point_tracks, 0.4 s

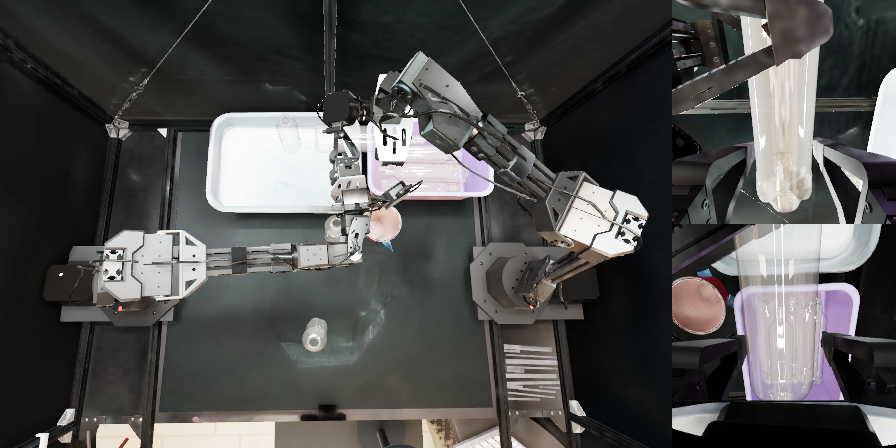R 97 -162 624, 0 11 99, 2 -99 11, 59. L 5 -162 610, -5 -98 18, -4 18 98, 50. Camera 857, 3 -18 -98
0: (398.5, 112.4, 0.505)
1: (386.2, 160.3, 0.620)
2: (386.4, 121.1, 0.628)
10: (342.0, 199.6, 0.588)
11: (337.9, 146.0, 0.644)
12: (339.7, 129.4, 0.575)

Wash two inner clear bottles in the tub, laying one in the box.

0: (400.5, 112.0, 0.498)
1: (386.3, 159.9, 0.614)
2: (386.6, 119.8, 0.621)
10: (342.0, 199.6, 0.588)
11: (338.2, 143.3, 0.632)
12: (339.4, 132.7, 0.588)
